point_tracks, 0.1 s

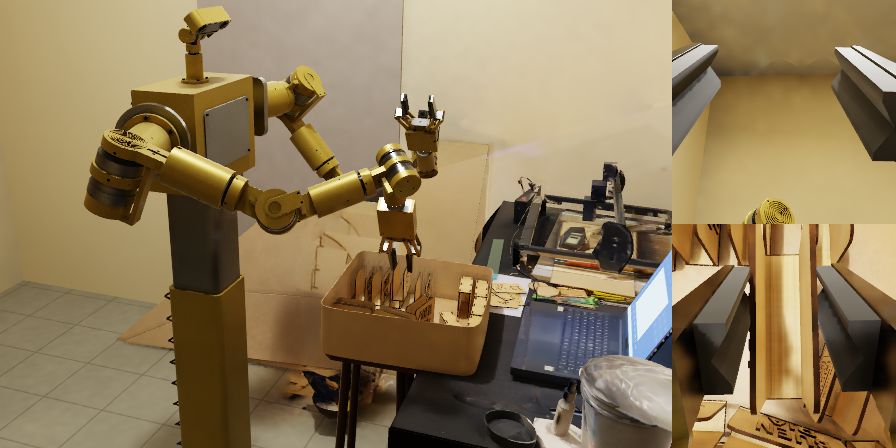R 163 102 1874, 13 65 75, 97 8 -23, 28. L 203 -311 1897, -17 -42 -89, -97 -10 23, 55. Camera 903, 0 -94 -34
0: (398.9, 234.3, 1.784)
1: (392.3, 264.4, 1.880)
2: (411.7, 266.2, 1.869)
10: (420.9, 125.2, 2.004)
11: (402.6, 98.7, 1.906)
12: (432.3, 100.5, 1.888)

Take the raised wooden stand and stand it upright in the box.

0: (398.4, 239.0, 1.789)
1: (392.7, 268.8, 1.885)
2: (410.5, 270.4, 1.874)
10: (420.9, 125.1, 2.004)
11: (402.4, 98.6, 1.906)
12: (432.5, 100.5, 1.888)
